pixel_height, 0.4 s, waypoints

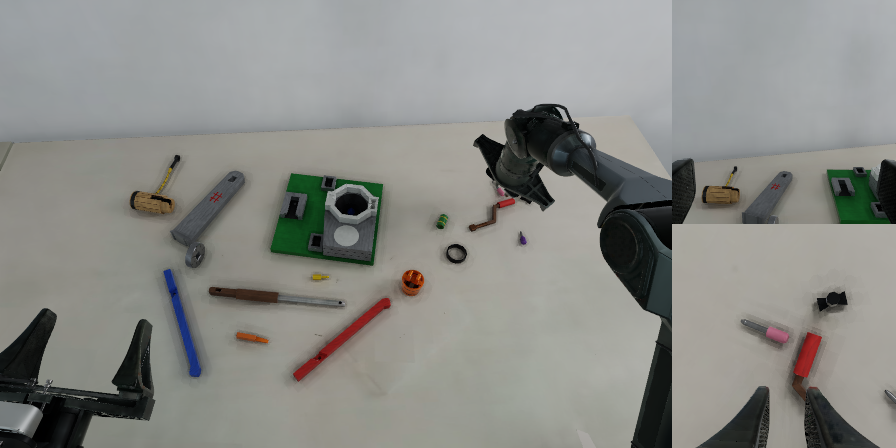R 313 640 522, 19 93 32, 61 15 -78, 21. L -253 446 172, 10 -5 99, 99 3 -10, 100. Camera 714, 0 83 56, 100 0 0

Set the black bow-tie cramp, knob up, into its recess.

R532184063501477476501 L093329267
